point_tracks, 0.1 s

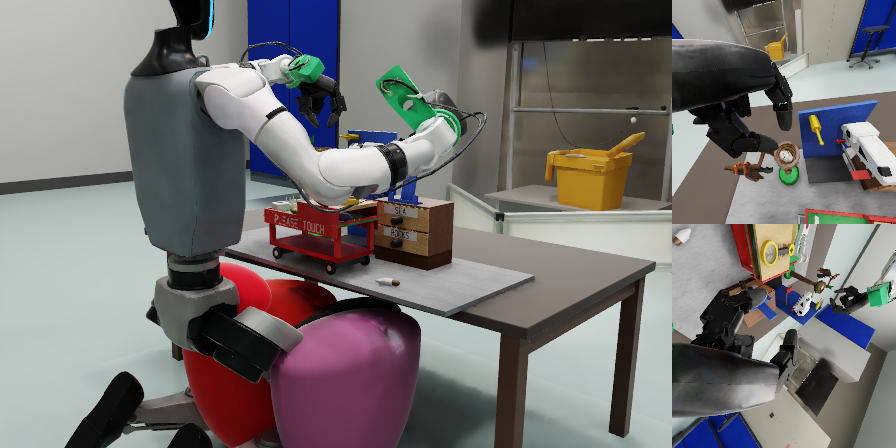R 115 -170 1116, -52 25 82, 35 -81 47, 60, tips -1 50 135, -3 119 128, -42 41 60. L -29 -224 1431, 5 100 5, -97 6 -24, 20, tips 5 -72 128, 2 -100 124, -42 -40 59. Camera 352, 0 -98 -20
0: (446.3, 99.5, 1.018)
1: (394.3, 144.5, 1.097)
2: (408.2, 111.0, 1.135)
3: (-0.001, 0.050, 0.135)
4: (-0.003, 0.119, 0.128)
5: (-0.042, 0.041, 0.060)
10: (320.1, 71.2, 1.425)
11: (314.4, 125.2, 1.426)
12: (331.6, 124.7, 1.436)
13: (0.005, -0.072, 0.128)
14: (0.002, -0.100, 0.124)
15: (-0.042, -0.040, 0.059)

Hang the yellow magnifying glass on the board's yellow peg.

0: (446.3, 99.6, 1.018)
1: (393.8, 145.7, 1.096)
2: (408.6, 109.9, 1.136)
3: (-0.001, 0.051, 0.135)
10: (314.6, 69.6, 1.397)
11: (311.0, 124.2, 1.388)
12: (331.1, 122.9, 1.401)
14: (0.002, -0.099, 0.124)
